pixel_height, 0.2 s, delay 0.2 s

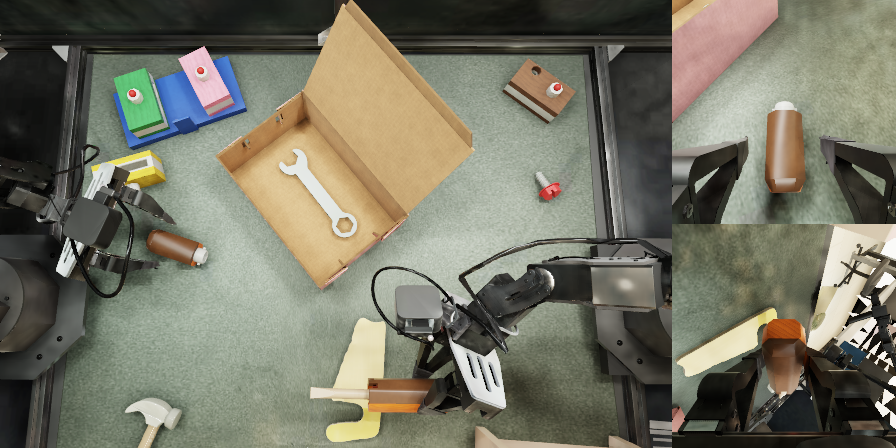R 105 606 -107, -50 62 -61, 0 -70 -71, 36. L -254 656 92, 67 71 -23, -32 0 -95, 56. Camera 712, 0 98 18, 100 0 0

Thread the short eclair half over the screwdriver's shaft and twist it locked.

R422394106500500500464 L163243043500500500501
